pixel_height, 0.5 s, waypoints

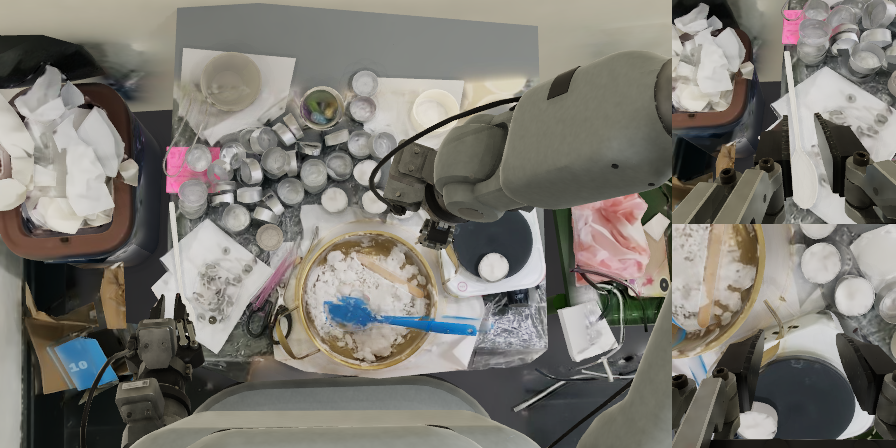R 131 1097 177, -1 100 0, 28 0 96, 50. L -216 1097 69, -9 70 71, 99 0 12, 16. Camera 1196, 0 99 15, 100 0 0

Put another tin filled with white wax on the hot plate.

R404202045500487499501 L171301100
